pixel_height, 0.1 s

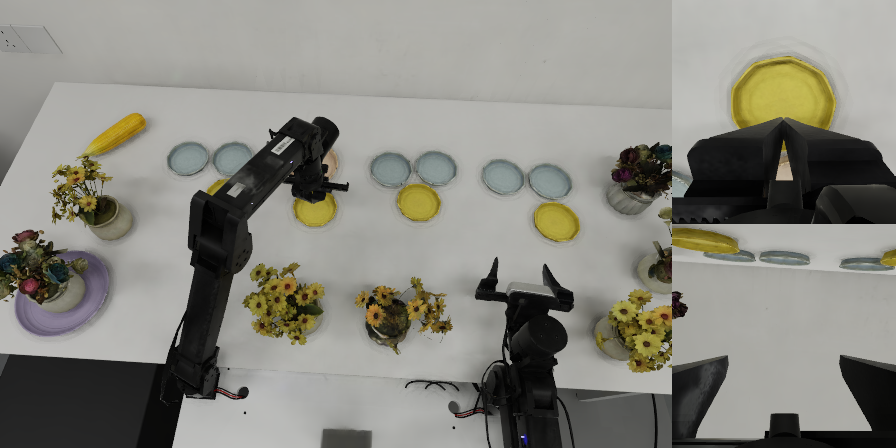R 372 765 306, 20 12 97, -98 7 19, 88. L -55 831 500, 3 100 5, -99 2 16, 0. Camera 889, 0 89 47, 100 0 0

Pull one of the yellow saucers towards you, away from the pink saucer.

R520266124 L313207039500500500500
